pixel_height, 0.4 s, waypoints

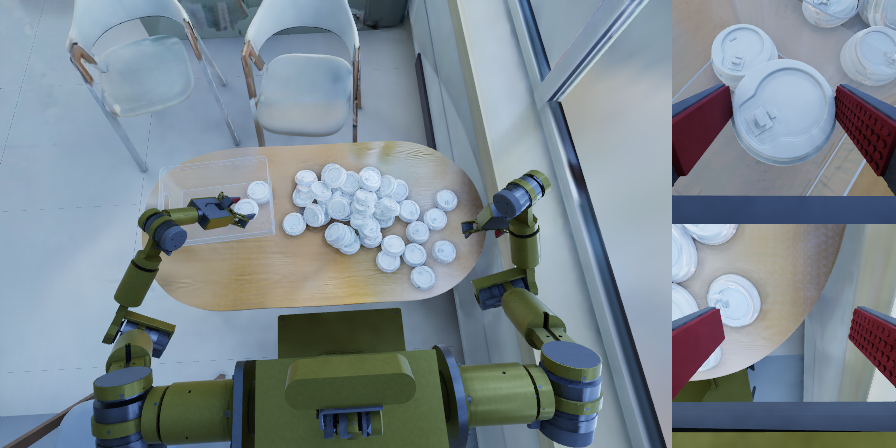R 433 1094 349, 1 100 -2, 100 -1 1, 83. L -307 1140 457, 44 80 41, 69 -1 -72, 71. Camera 1234, -1 94 33, 100 1 0

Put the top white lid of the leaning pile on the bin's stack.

R480234141500500500500 L246206086499501500489
